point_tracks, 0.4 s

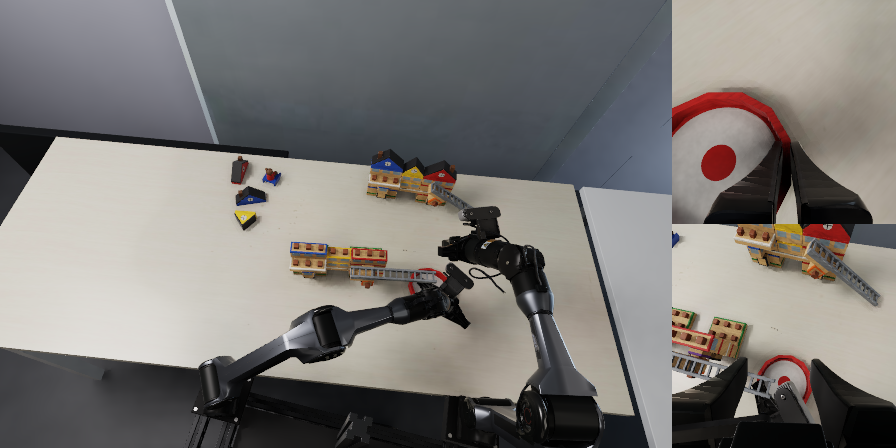R 287 47 924, -21 -11 97, 98 -3 21, 55. L 306 210 1073, 42 16 89, 65 63 -42, 7. Camera 1056, 3 -51 -86
0: (488.2, 253.0, 0.808)
1: (443.3, 244.6, 0.916)
2: (472.6, 243.2, 0.932)
10: (440.1, 301.3, 0.966)
11: (452.1, 304.4, 1.067)
12: (444.6, 297.4, 1.079)

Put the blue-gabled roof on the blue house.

0: (488.3, 253.0, 0.808)
1: (443.4, 244.7, 0.916)
2: (472.6, 243.2, 0.932)
10: (442.9, 305.5, 0.970)
11: (450.3, 299.5, 1.080)
12: (444.1, 295.0, 1.086)
